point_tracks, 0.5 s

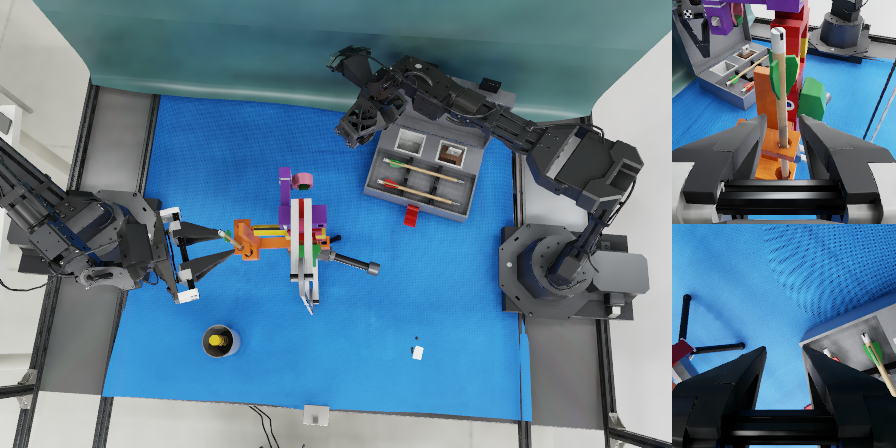R 44 -169 950, -31 37 88, 71 -52 47, 26. L -184 34 795, 93 -21 29, 29 93 -25, 23. Camera 1047, 1 -25 -97
0: (381.7, 103.3, 0.845)
1: (350.2, 144.2, 0.939)
2: (366.1, 134.1, 0.961)
10: (150.7, 261.4, 0.761)
11: (228.9, 256.5, 0.790)
12: (222.9, 232.3, 0.800)

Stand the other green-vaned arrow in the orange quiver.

0: (397.7, 117.1, 0.882)
1: (378.6, 157.2, 0.986)
2: (391.6, 142.7, 1.001)
10: (144.5, 263.4, 0.758)
11: (223.2, 259.4, 0.786)
12: (217.4, 234.3, 0.797)
